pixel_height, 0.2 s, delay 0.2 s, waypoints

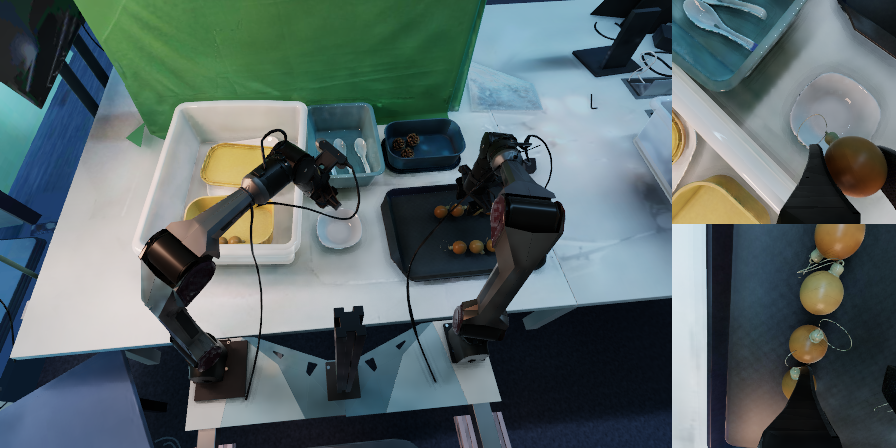R 351 805 538, 0 100 -2, 27 -2 -96, 51. L -32 701 494, 23 92 31, 70 6 -71, 36. Camera 893, 0 86 51, 100 1 0

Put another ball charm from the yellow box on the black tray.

R468204088500500500501 L376209132500511494490
